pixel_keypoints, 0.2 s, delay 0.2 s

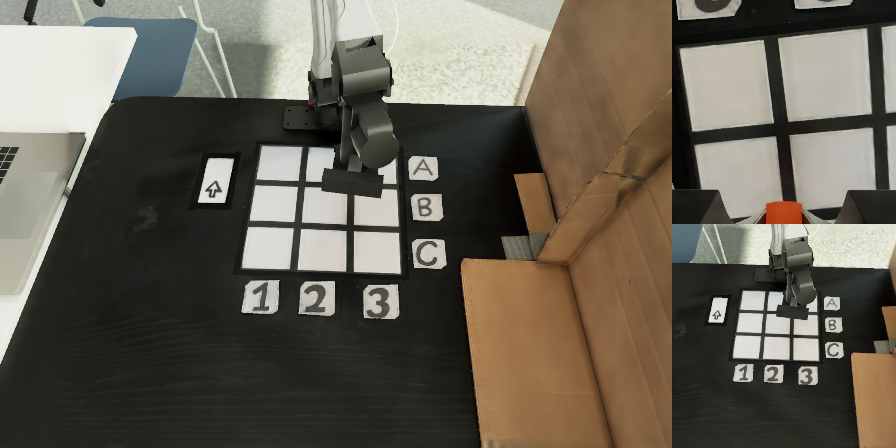R 36 -75 799, -5 70 71, -99 -13 6, 25. Camera 699, 1 -51 -86

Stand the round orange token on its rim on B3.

R547355542539452492529448492
